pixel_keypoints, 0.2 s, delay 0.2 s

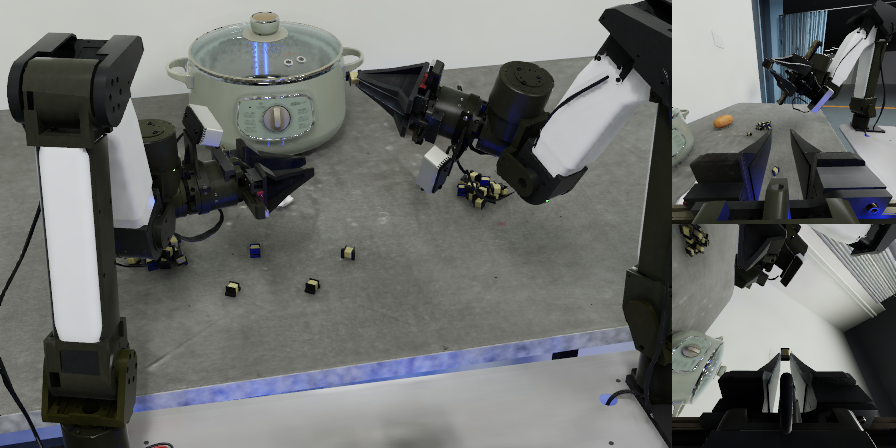R 36 -169 1199, -93 -36 11, 6 -43 -90, 12. L -42 -66 1209, 92 -21 32, 38 50 -78, 25. Camera 748, 0 -85 -53

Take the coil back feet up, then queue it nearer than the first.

R624328498531271492533260501 L369447500473432499458404501
